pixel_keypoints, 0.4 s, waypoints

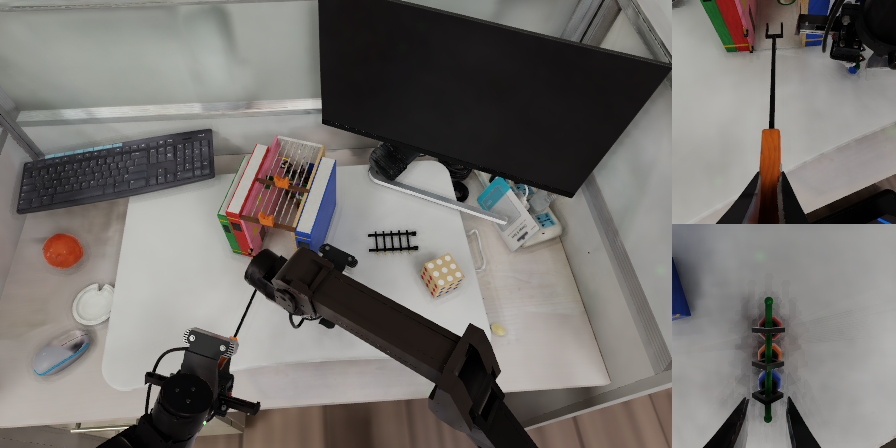R -24 153 853, 16 24 96, 87 43 -25, 25. L -181 220 725, 19 -30 94, 96 25 -11, 14. Camera 851, 0 -49 -87

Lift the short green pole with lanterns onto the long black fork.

R475614501483618497493625505 L350783500393708501381703499
